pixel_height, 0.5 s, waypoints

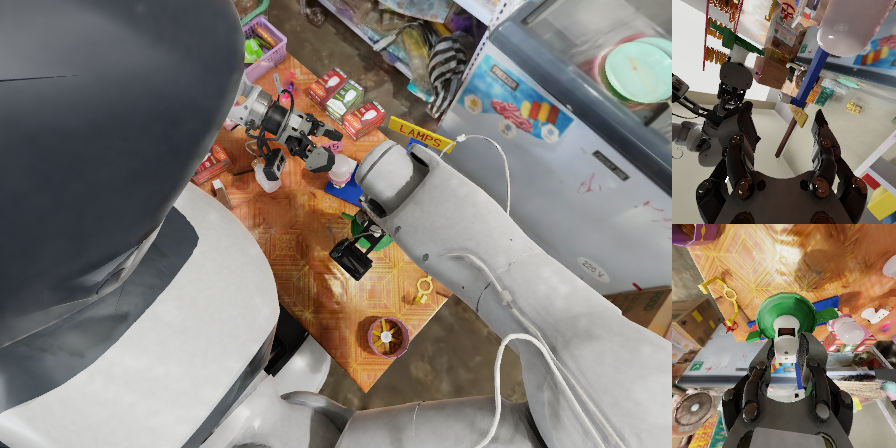R 86 680 201, 1 100 7, -74 -5 67, 33. L 1 654 342, 88 33 -35, 21 39 90, 73. Camera 925, 1 96 28, 100 -1 0

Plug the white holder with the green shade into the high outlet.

R395193285492467500467 L335151272500500500501
